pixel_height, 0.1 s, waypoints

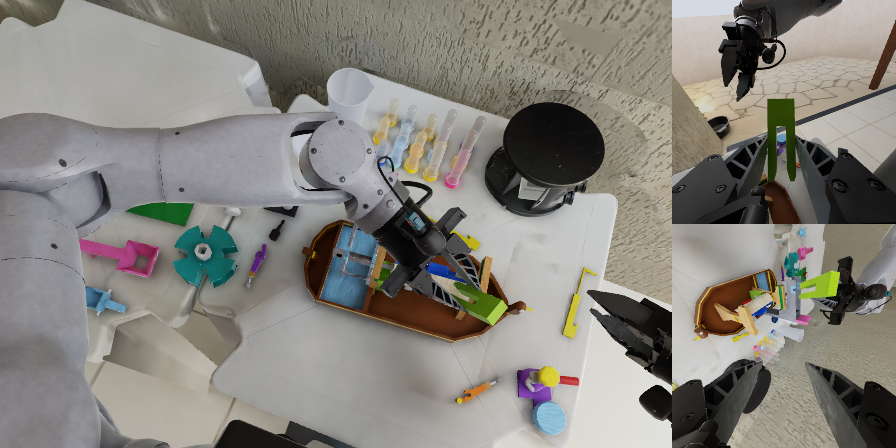R 324 568 132, -55 48 69, -45 -86 24, 49. L 170 593 148, 71 41 -58, -67 13 -73, 30. Camera 897, 0 92 39, 100 0 0

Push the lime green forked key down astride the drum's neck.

R592316330511491492499 L469297306500500499470
